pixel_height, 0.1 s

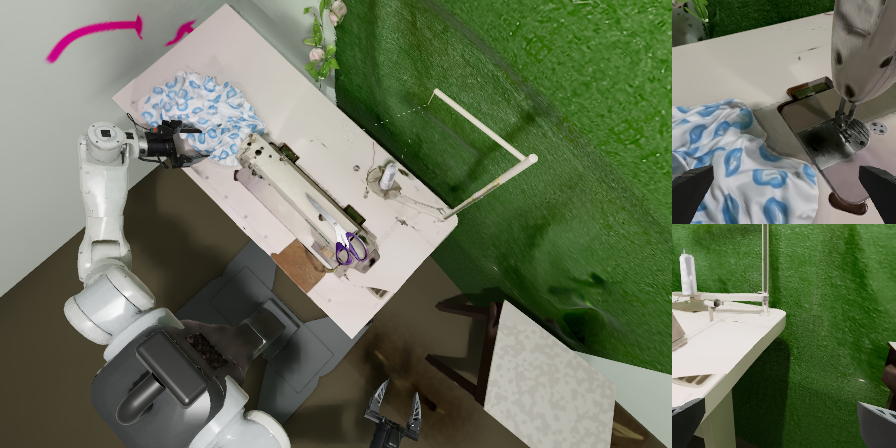R 183 989 -271, 39 27 88, 92 -2 -40, 80. L -413 987 443, 78 58 25, 30 1 -95, 80. Camera 1133, 1 98 19, 100 -1 0

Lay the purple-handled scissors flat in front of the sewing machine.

R400385144501495502500 L201147153500502501500
